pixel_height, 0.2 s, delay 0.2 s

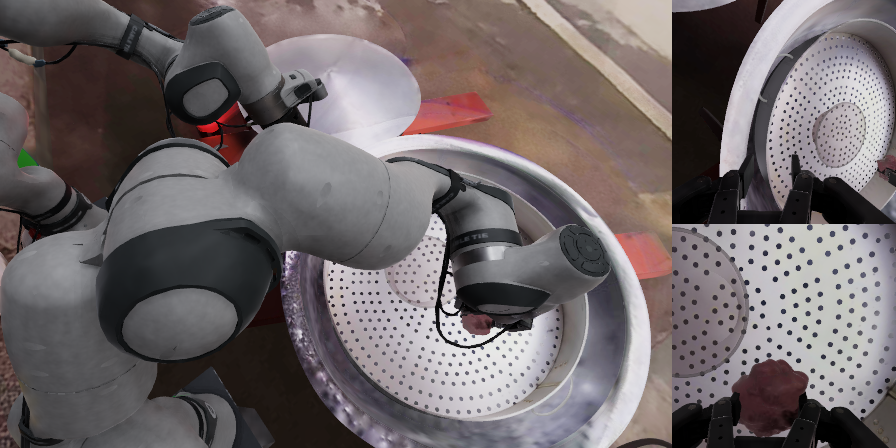R 293 735 182, -2 100 2, 91 2 -42, 53. L -37 617 462, 42 89 -16, 84 -45 -30, 41. Camera 902, 0 88 48, 100 0 0

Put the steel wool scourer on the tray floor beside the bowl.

R476330108498500498460 L319175285500500500499
